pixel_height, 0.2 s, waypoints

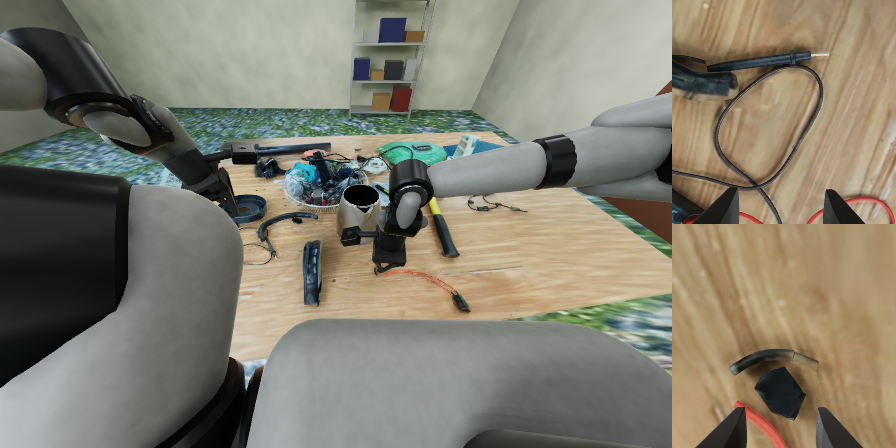R 117 417 264, -1 100 0, 19 0 98, 24. L -227 265 309, 23 97 10, 41 0 -91, 30. Base. Camera 449, -1 71 70, 100 1 0

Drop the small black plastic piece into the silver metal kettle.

R382267020499500500502 L232208184500500500501 B500500500
